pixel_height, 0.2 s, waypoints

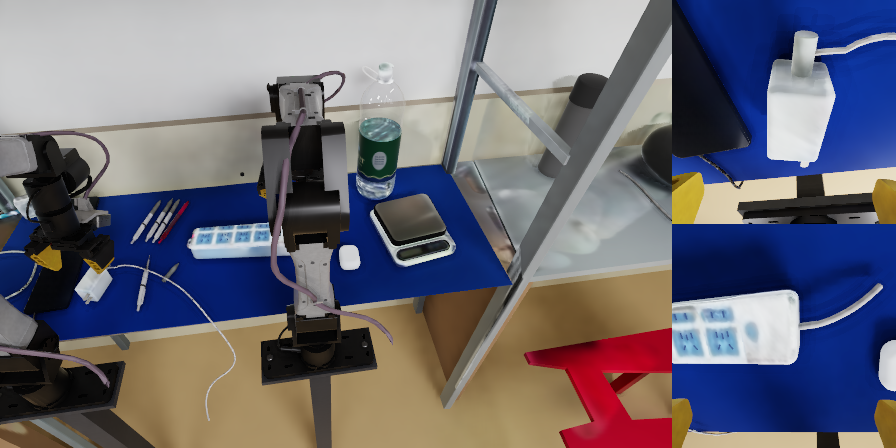R -81 556 600, -14 99 6, 99 14 -2, 93. L -507 626 474, -3 97 -23, 100 1 -10, 83. Camera 708, 0 73 69, 100 0 0

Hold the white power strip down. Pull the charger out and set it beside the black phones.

R296197152500500500501 L064244139520498497511
